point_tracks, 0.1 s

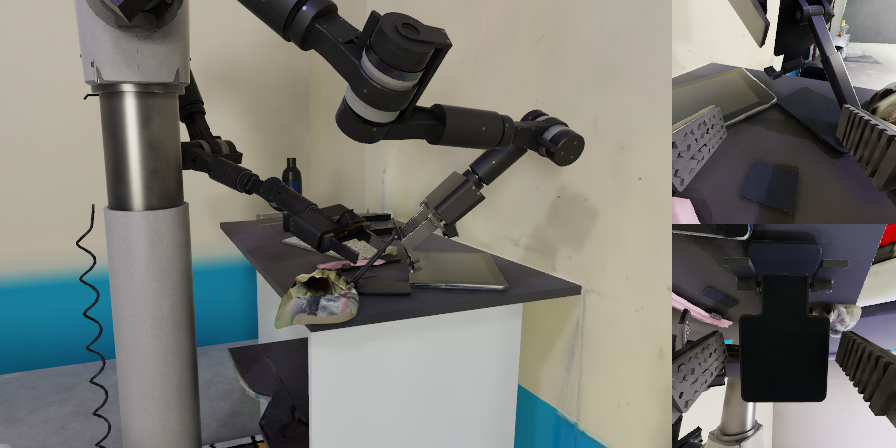R 127 23 964, -73 66 16, -5 18 -98, 80. L 60 51 1052, 71 45 -54, -67 19 -72, 80. Camera 301, 0 -98 -18
0: (460.4, 191.3, 0.945)
1: (405.9, 231.2, 1.013)
2: (410.6, 242.9, 0.914)
10: (323.6, 222.7, 1.117)
11: (350.0, 256.7, 1.016)
12: (382.7, 244.9, 1.088)

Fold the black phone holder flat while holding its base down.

0: (458.1, 193.1, 0.945)
1: (403.8, 232.9, 1.013)
2: (408.1, 244.6, 0.915)
10: (323.6, 223.5, 1.118)
11: (350.0, 257.7, 1.018)
12: (382.6, 245.9, 1.089)
